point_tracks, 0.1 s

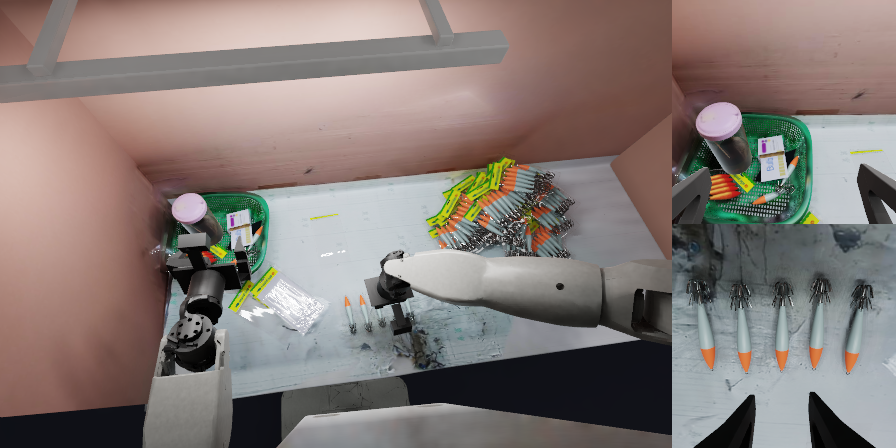R 123 190 855, -1 46 89, -97 20 -11, 32. L -236 41 652, -12 -65 75, 99 -9 8, 89. Base. Head -6 66. Camera 977, 1 -44 -90
0: (391.0, 284.1, 0.748)
1: (393.4, 295.6, 0.857)
2: (373.9, 300.1, 0.852)
10: (205.7, 294.2, 0.562)
11: (244.4, 242.2, 0.657)
12: (187.5, 247.5, 0.648)
base: (0.000, 0.000, 0.000)
head: (-0.096, 1.153)

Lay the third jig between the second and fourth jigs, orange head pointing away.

0: (391.6, 286.5, 0.744)
1: (394.0, 297.1, 0.855)
2: (373.7, 301.6, 0.849)
10: (205.7, 294.3, 0.562)
11: (244.4, 242.2, 0.657)
12: (187.5, 247.5, 0.648)
